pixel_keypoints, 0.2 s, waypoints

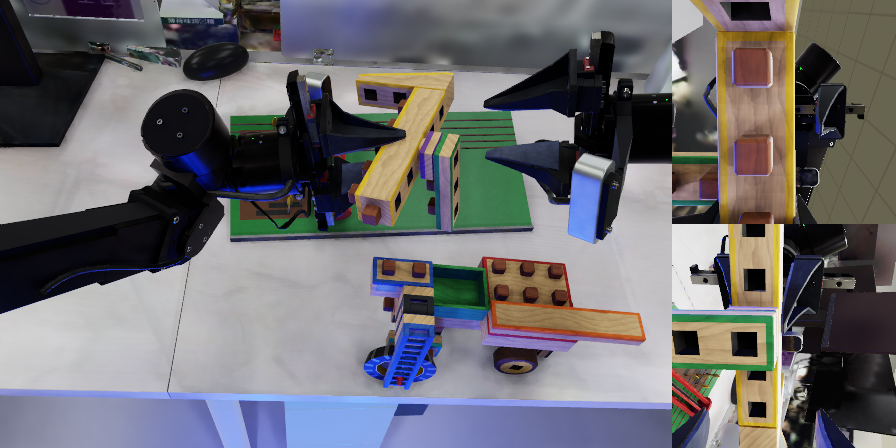R 144 -84 518, -94 -4 33, -20 -70 -68, 51. L 53 -66 538, 99 -8 -11, -14 -70 -70, 31. Camera 700, 5 -57 -82

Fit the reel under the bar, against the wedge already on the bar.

R814356497663407499662302492 L442416479569396465571422426
